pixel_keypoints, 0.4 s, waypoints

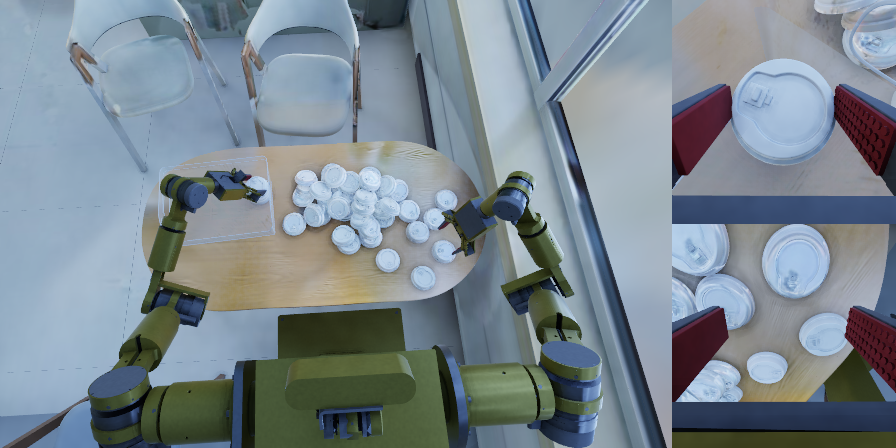R 348 51 1169, -22 41 88, 39 87 -31, 81. L -272 -132 1275, 43 -10 90, 69 67 -25, 70. Camera 1234, -1 -33 -94

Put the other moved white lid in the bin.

R631501500602501501620548499 L397444502430458500411428503
